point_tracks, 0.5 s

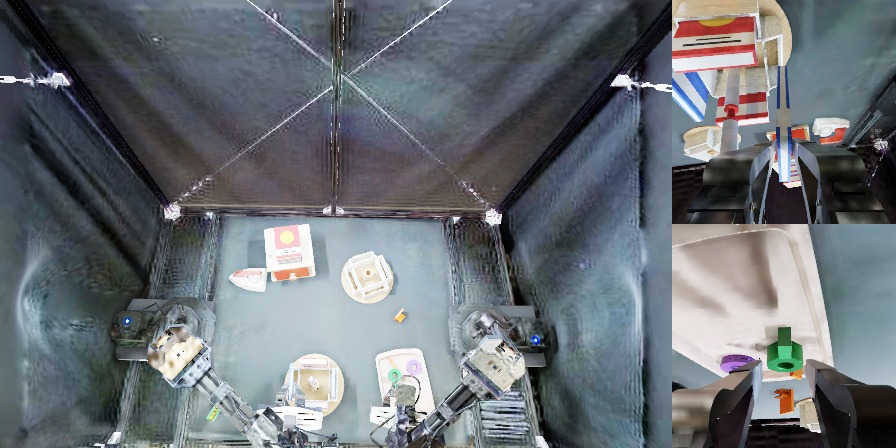R 172 498 1100, 7 -23 97, -99 -15 4, 30. L -115 416 969, -10 -22 97, -99 -9 -12, 10. Camera 1256, 2 -44 -90
0: (399.3, 428.1, 0.983)
1: (404.3, 398.5, 1.099)
2: (387.1, 395.7, 1.101)
10: (289.8, 422.4, 0.853)
11: (284.8, 387.7, 0.967)
12: (296.8, 388.2, 0.971)

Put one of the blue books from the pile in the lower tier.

10: (287.7, 421.8, 0.858)
11: (286.4, 389.7, 0.976)
12: (294.3, 389.7, 0.977)
